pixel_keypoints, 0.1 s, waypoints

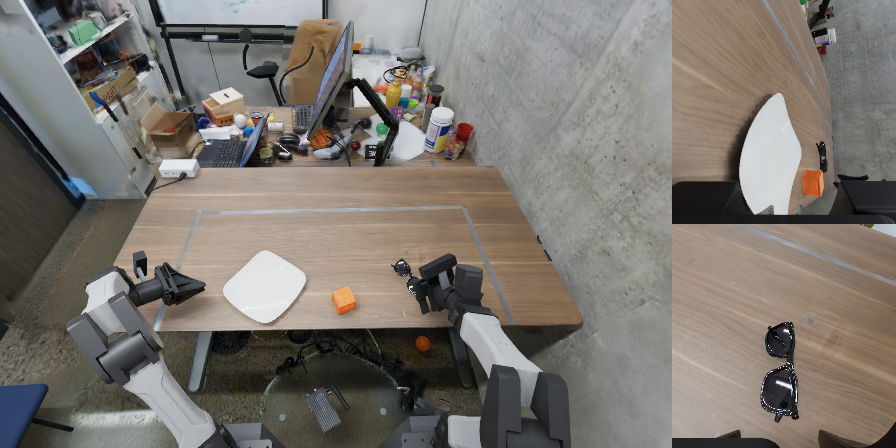R 267 202 902, -26 -17 95, 90 -40 18, 67. L -378 178 874, 70 -25 67, 40 -63 -66, 22. Camera 888, 1 -65 -76

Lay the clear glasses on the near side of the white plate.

R608619546571605539597585541 L318621496366586495364600501
